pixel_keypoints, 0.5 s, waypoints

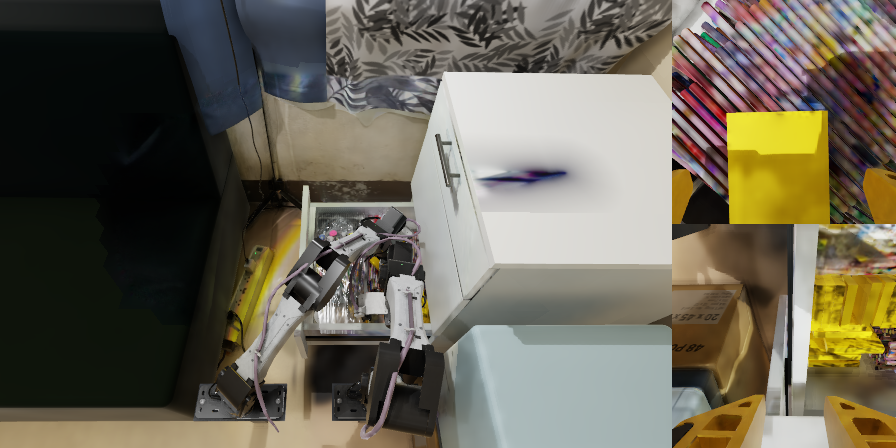R 155 230 925, 14 54 83, 0 -84 54, 29. L 166 94 1171, 30 28 91, 64 65 -41, 90. Camera 1299, 2 -54 -84

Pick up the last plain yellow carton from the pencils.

R561610500562653498560620502 L544535512565566511539528513
